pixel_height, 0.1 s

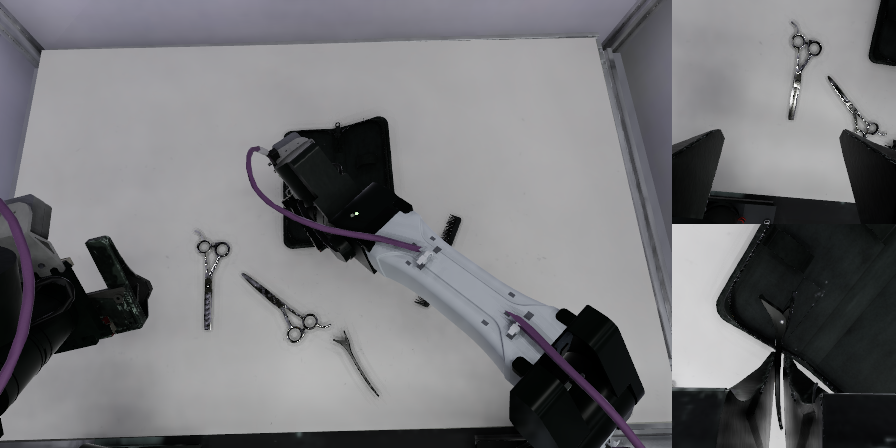R -27 693 212, -31 87 39, 80 2 60, 5. L -270 526 78, -2 76 65, 97 -14 20, 87. Camera 761, 0 96 29, 100 0 0

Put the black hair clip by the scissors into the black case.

R323206070505534501495 L106292235
